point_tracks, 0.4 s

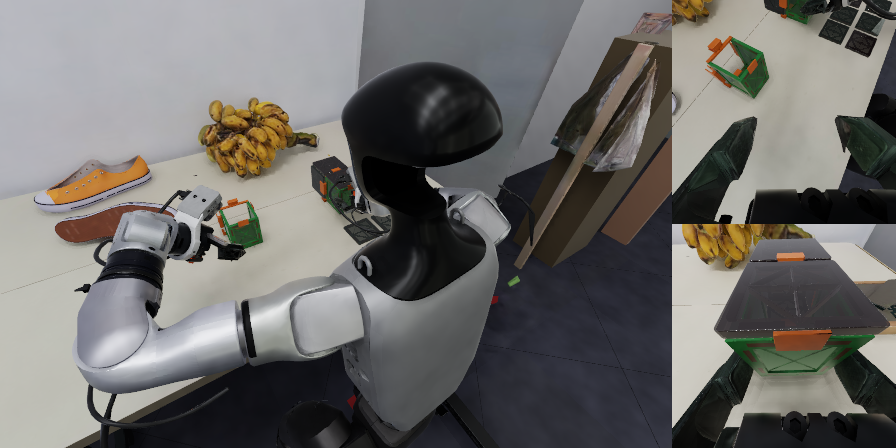R 33 -74 895, -43 -17 89, 88 -32 36, 73. L -209 40 611, 36 14 92, 87 32 -38, 80. Camera 572, 0 -75 -66
0: (370.7, 202.3, 0.789)
1: (333.2, 202.2, 0.879)
2: (362.4, 192.5, 0.912)
10: (172.9, 238.5, 0.500)
11: (245.4, 254.5, 0.591)
12: (206.2, 236.1, 0.630)

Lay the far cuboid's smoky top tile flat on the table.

0: (380.1, 196.3, 0.761)
1: (336.0, 201.5, 0.833)
2: (357.4, 189.1, 0.875)
10: (172.9, 238.5, 0.500)
11: (245.7, 254.7, 0.591)
12: (206.0, 235.9, 0.630)
